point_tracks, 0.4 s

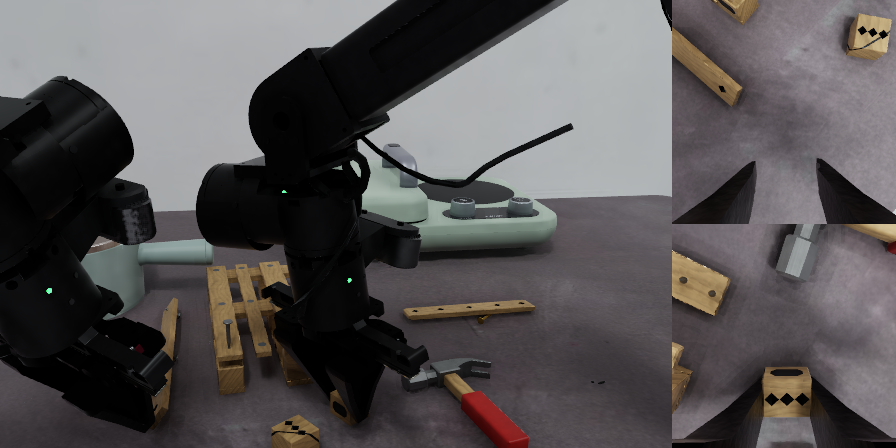R 9 147 534, 14 91 39, 64 22 -74, 25. L -145 125 440, 26 76 59, 79 18 -58, 35. Camera 315, 0 -95 -30
0: (325.6, 273.9, 0.487)
1: (329.8, 390.9, 0.551)
2: (365.5, 414.2, 0.518)
10: (26.3, 283.1, 0.369)
11: (147.5, 422.9, 0.425)
12: (99.0, 394.6, 0.456)

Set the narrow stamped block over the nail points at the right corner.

0: (325.2, 234.1, 0.481)
1: (333.8, 359.1, 0.541)
2: (360.9, 375.8, 0.515)
10: (26.5, 282.7, 0.369)
11: (148.2, 422.7, 0.424)
12: (98.8, 394.0, 0.457)
